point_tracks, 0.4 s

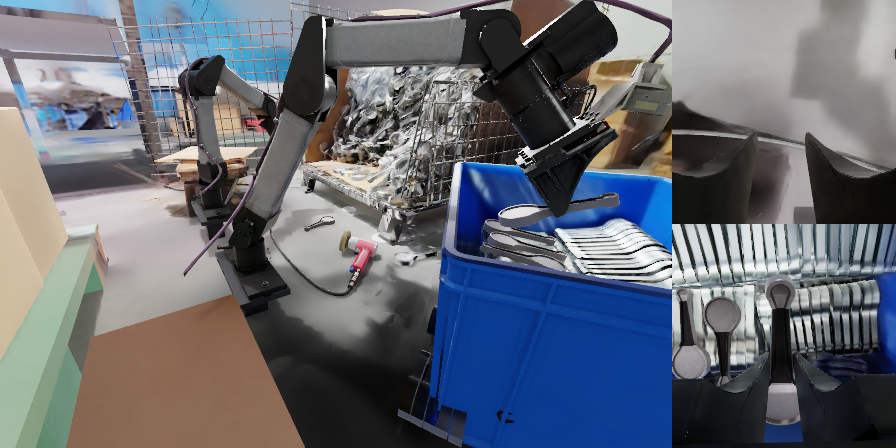R 324 -30 427, 60 80 5, -40 35 -85, 20. L -196 -225 1194, 41 71 57, 51 34 -79, 41. Camera 438, 0 -92 -39
0: (513.1, 135.6, 0.421)
1: (556.9, 199.6, 0.444)
2: (563.6, 207.7, 0.410)
10: (271.6, 142.5, 1.126)
11: (290.5, 169.7, 1.170)
12: (284.6, 166.9, 1.218)

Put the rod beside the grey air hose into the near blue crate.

0: (506.4, 216.4, 0.461)
1: (538.1, 276.5, 0.485)
2: (540.7, 282.9, 0.468)
10: (271.6, 142.5, 1.126)
11: (290.5, 169.8, 1.170)
12: (284.6, 166.9, 1.219)
